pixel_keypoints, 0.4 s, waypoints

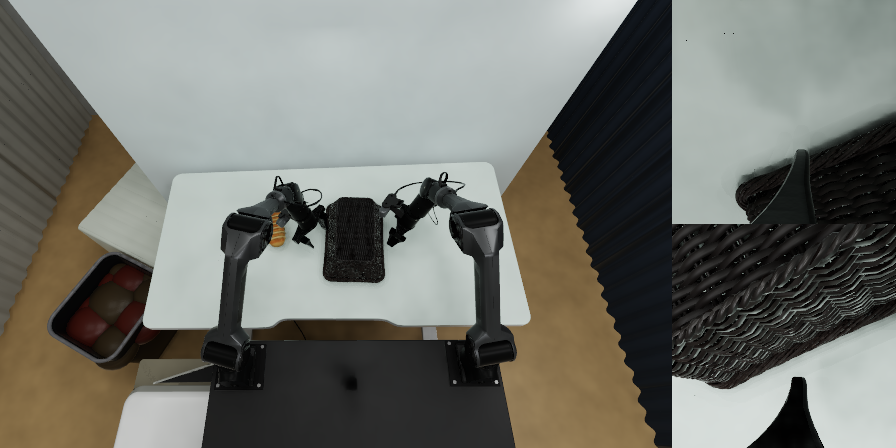R 192 38 1208, -33 60 73, 46 -57 68, 70. L -62 39 1218, 33 56 76, 57 -76 31, 70. Camera 1144, -1 -47 -88

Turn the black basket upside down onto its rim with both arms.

R585486495555523490567512488 L459491498489508481469536502
